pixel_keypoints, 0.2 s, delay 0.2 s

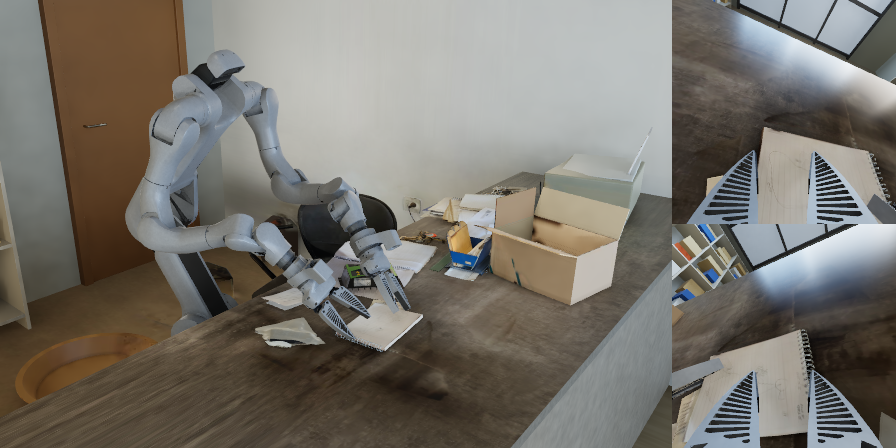R 57 266 1668, 73 68 4, -55 63 -56, 69. L 178 230 1767, 45 85 -29, -49 -4 -87, 70. Camera 856, 0 -94 -34

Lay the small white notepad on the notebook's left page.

R492596505535622506515661504 L539568489553625487567622492
